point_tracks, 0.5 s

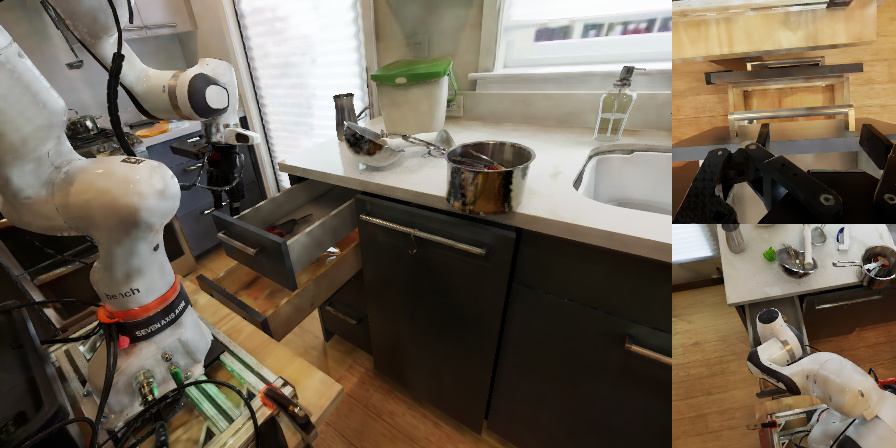R -278 -31 839, -3 95 31, -70 -24 67, 81. Camera 366, -13 -86 -50
0: (223.0, 164.3, 0.802)
1: (236.5, 216.4, 0.805)
2: (217.6, 207.8, 0.873)

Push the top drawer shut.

0: (209.4, 189.2, 0.787)
1: (225.2, 241.6, 0.797)
2: (203.9, 231.0, 0.858)
